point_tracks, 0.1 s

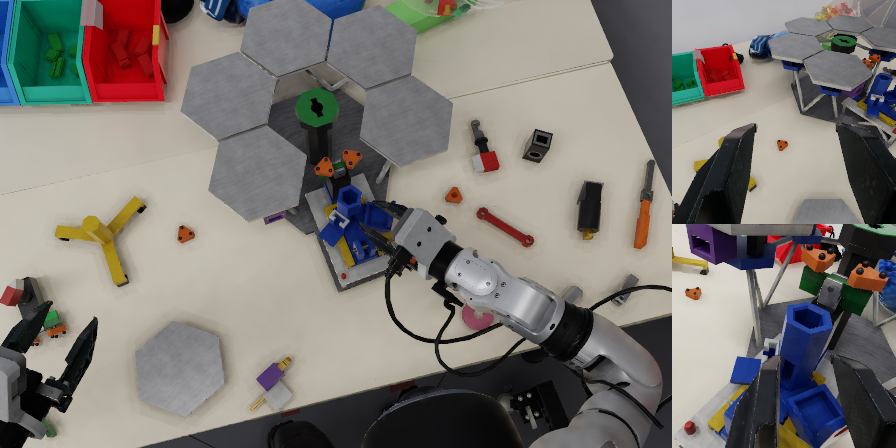R 47 -9 859, -76 -49 43, 58 -81 10, 28. L -263 94 667, 32 -78 53, 95 31 -11, 46. Camera 929, 0 -31 -95
0: (451.9, 265.2, 0.807)
1: (361.9, 232.1, 0.857)
2: (383.7, 201.3, 0.862)
10: (-4.0, 436.3, 0.603)
11: (97.9, 330.7, 0.663)
12: (37.0, 309.0, 0.670)

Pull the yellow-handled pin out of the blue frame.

0: (453.6, 268.8, 0.802)
1: (363.6, 238.8, 0.856)
2: (381.8, 206.2, 0.854)
10: (-4.0, 436.2, 0.603)
11: (97.7, 330.6, 0.663)
12: (37.4, 309.0, 0.670)
